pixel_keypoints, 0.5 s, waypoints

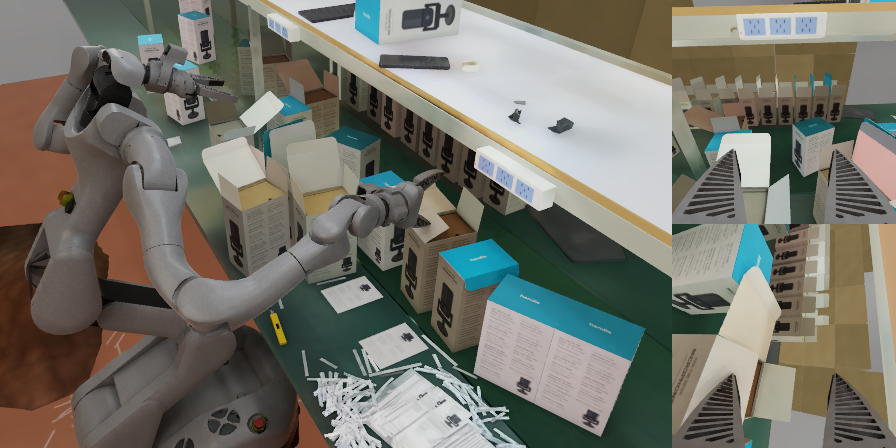R 236 -64 1447, 61 -14 78, 22 -92 -33, 119. L -322 -395 1764, 83 6 56, 44 53 -72, 119. Base. Camera 1078, 0 -83 -56

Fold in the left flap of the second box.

R587454504606490501624406498 L354290500 B500500499
